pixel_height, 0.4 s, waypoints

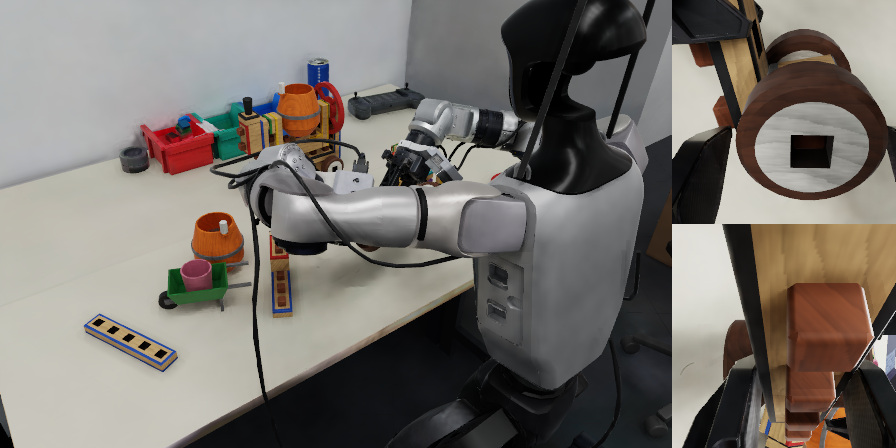R 80 483 748, -46 61 -64, -55 -77 -34, 31. L 21 498 732, 55 76 33, -20 51 -84, 65. Camera 625, 0 57 82, 100 0 0

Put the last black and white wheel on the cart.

R386208140501502497469 L350220129501500500501
